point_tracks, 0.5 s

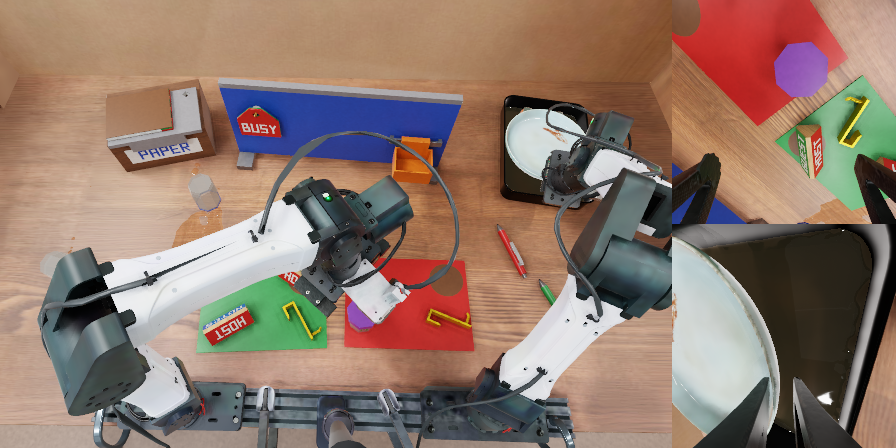R 441 -89 888, 9 -1 100, -17 98 3, 17. L 15 83 683, 10 35 93, -67 72 -19, 94. Camera 799, 1 -45 -89
0: (576.4, 174.9, 0.769)
1: (550.8, 172.0, 0.888)
2: (547.4, 189.8, 0.889)
10: (338.4, 255.2, 0.571)
11: (321.4, 303.0, 0.672)
12: (368.8, 250.1, 0.694)

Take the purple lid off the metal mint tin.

0: (596.1, 166.6, 0.702)
1: (566.2, 163.3, 0.821)
2: (562.5, 182.7, 0.822)
10: (371.3, 278.7, 0.591)
11: (344.9, 331.5, 0.678)
12: (386.0, 276.6, 0.719)
